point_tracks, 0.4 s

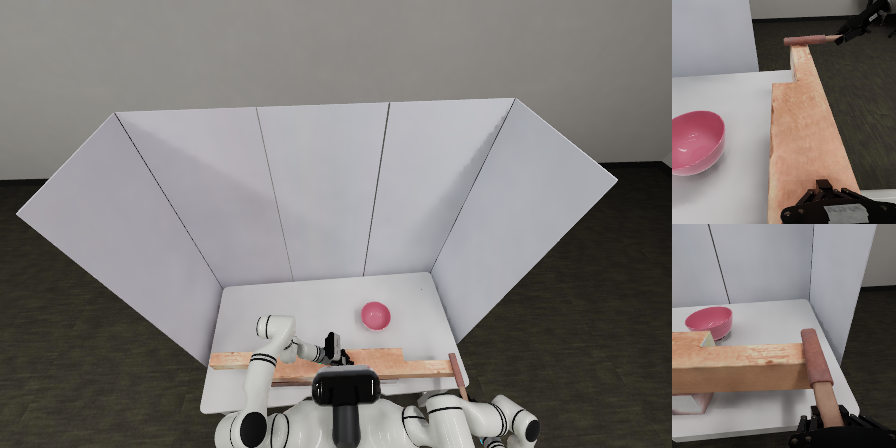R 502 681 1086, -3 -17 99, 100 -1 2, 24. L 63 585 1170, 71 45 55, 3 75 -66, 0. Camera 1421, 1 -66 -75
0: (481.5, 426.1, 0.968)
1: (459.3, 399.0, 1.085)
2: (470.4, 398.7, 1.086)
10: (330.5, 357.9, 1.105)
11: (351.1, 365.9, 1.164)
12: (350.8, 360.8, 1.177)

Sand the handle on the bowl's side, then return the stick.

0: (479.5, 426.4, 0.965)
1: (460.5, 399.4, 1.083)
2: (465.6, 399.3, 1.084)
10: (330.2, 358.0, 1.106)
11: (350.6, 366.1, 1.165)
12: (350.3, 361.0, 1.178)
